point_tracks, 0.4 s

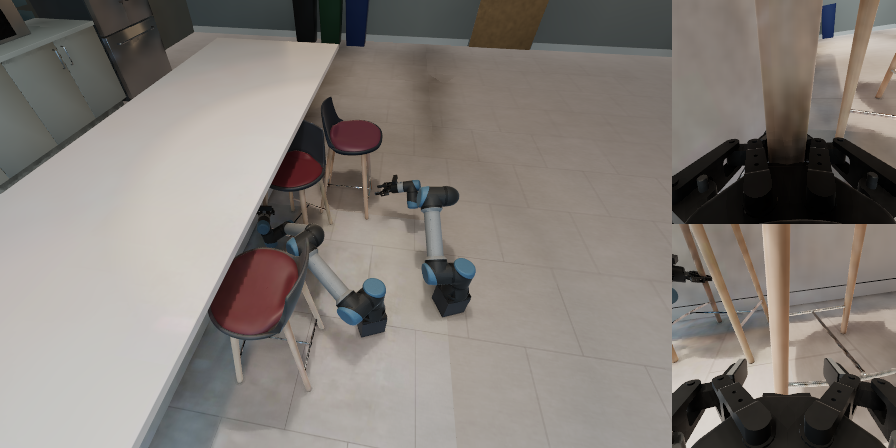R 293 -242 2313, -91 8 41, 29 -61 74, 84. L -474 -106 2172, -15 -46 88, 98 2 18, 15. Camera 1746, 0 -70 -71
0: (393.5, 188.1, 2.263)
1: (375.6, 194.1, 2.274)
2: (378.4, 186.2, 2.351)
10: (264.5, 216.0, 2.066)
11: (267.9, 208.2, 2.175)
12: (262.6, 208.1, 2.168)

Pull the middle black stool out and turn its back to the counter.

10: (264.2, 216.3, 2.051)
11: (267.0, 208.4, 2.159)
12: (261.6, 208.4, 2.152)
